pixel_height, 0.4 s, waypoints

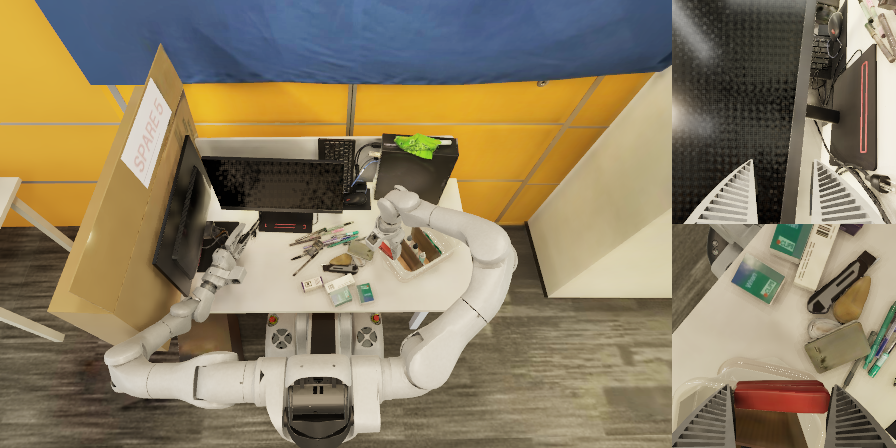R 193 1300 635, 5 100 5, -68 0 73, 94. L -332 1325 714, 37 7 93, 14 98 -13, 53. Camera 1473, 1 87 49, 100 -1 0

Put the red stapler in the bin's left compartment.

R400246170500518500497 L245231148500500500500
